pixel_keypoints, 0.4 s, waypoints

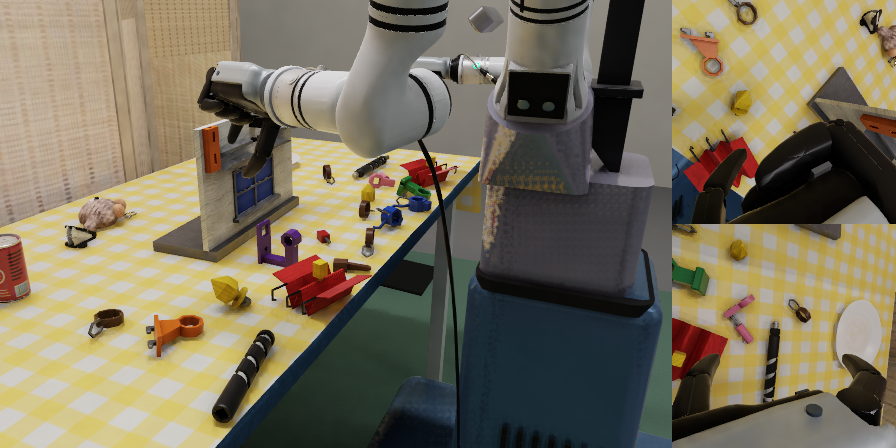R 134 -278 1308, -56 81 17, -81 -58 10, 104, tips -4 40 132, -5 160 141, -14 89 85, -32 88 81, -51 93 79. L -122 -89 732, -27 73 63, -37 -68 63, 62, tips 13 56 135, 15 136 143, 20 86 84, 37 87 77, 56 94 73. Camera 391, 0 -93 -35

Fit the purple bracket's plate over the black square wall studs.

L478355663451447625446477638t500509499i501491498
